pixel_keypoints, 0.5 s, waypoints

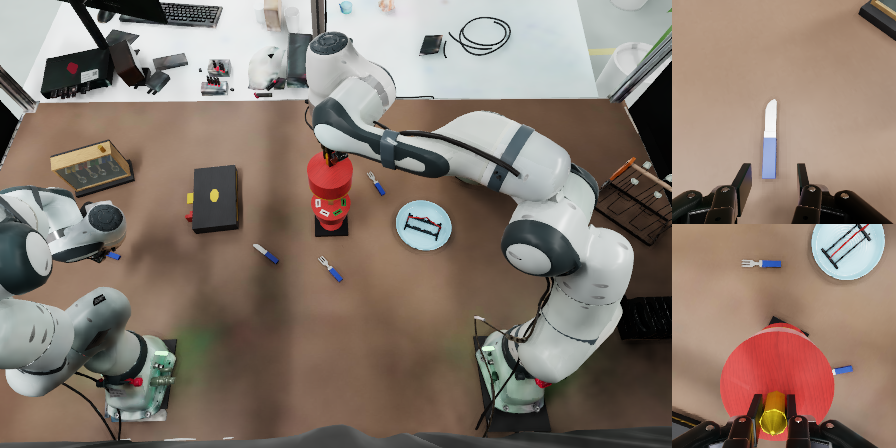R -16 -170 1010, 0 44 90, 50 78 -38, 23. L -704 68 1217, -47 24 85, 33 -85 42, 41. Camera 1208, 0 -44 -90

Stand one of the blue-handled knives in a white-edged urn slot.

R493356500492398496496406504 L274525500280526498271547502
